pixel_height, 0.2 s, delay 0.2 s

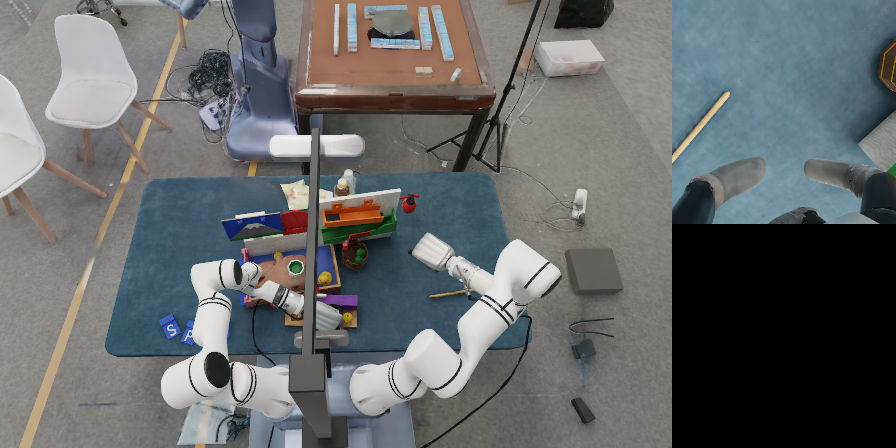R 264 1085 527, -4 99 16, -78 -13 61, 26, tips 2 97 122, -13 120 150, -15 79 83, -30 81 74, -49 81 77. L -13 1237 412, 21 94 27, 79 0 -61, 41, tips 6 89 127, 26 126 147, 27 71 84, 38 80 72, 51 86 60. Camera 1290, 0 85 52, 100 0 0

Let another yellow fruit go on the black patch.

R424262204500500500501t500500500i500500500r500500500l500500500 L333316039500500500500t500501499i500500500m500500500r500500500
